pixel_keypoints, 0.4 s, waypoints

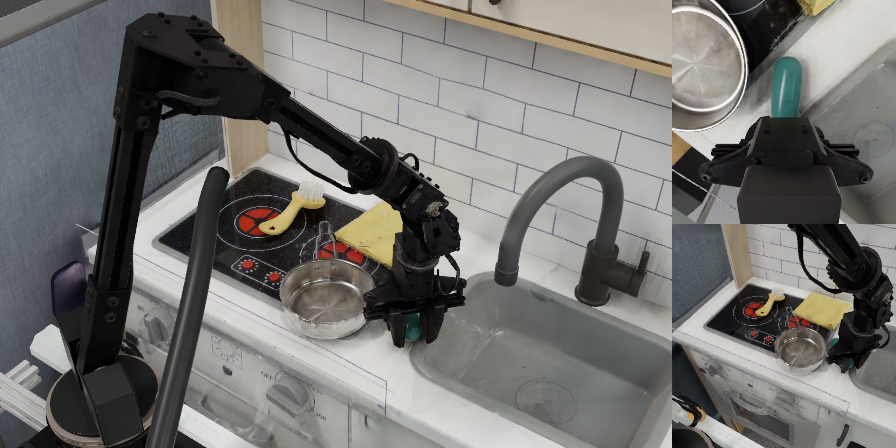R 76 105 862, 1 79 61, 98 -14 16, 21. Camera 625, 0 -79 -61

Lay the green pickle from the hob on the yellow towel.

R582456482558609483594602483
